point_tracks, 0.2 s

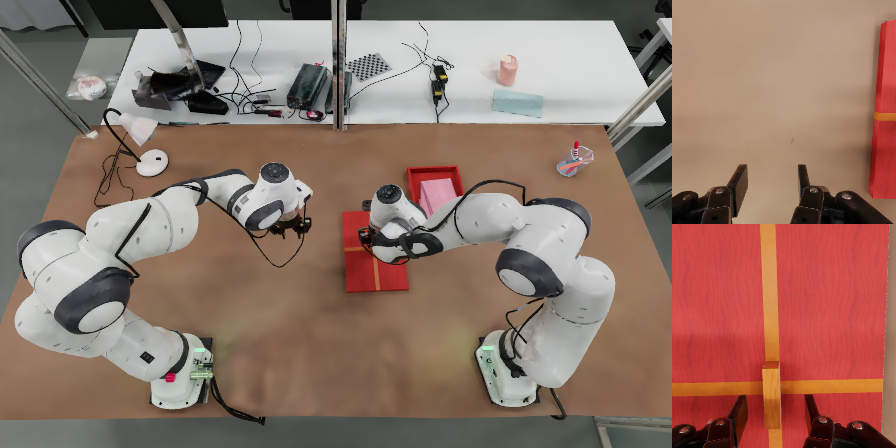R 147 75 1316, 0 45 89, 100 -4 2, 50. L -145 36 1175, 1 45 89, 100 -5 2, 45. Camera 1271, 0 -45 -89
0: (379.9, 230.3, 1.209)
1: (366.8, 245.0, 1.315)
2: (386.0, 244.1, 1.317)
10: (287.0, 217.7, 1.069)
11: (301.7, 234.5, 1.176)
12: (281.7, 235.5, 1.175)

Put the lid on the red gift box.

0: (378.8, 232.7, 1.227)
1: (366.5, 247.0, 1.333)
2: (384.3, 246.2, 1.335)
10: (287.1, 217.6, 1.069)
11: (301.7, 234.4, 1.176)
12: (281.7, 235.4, 1.175)
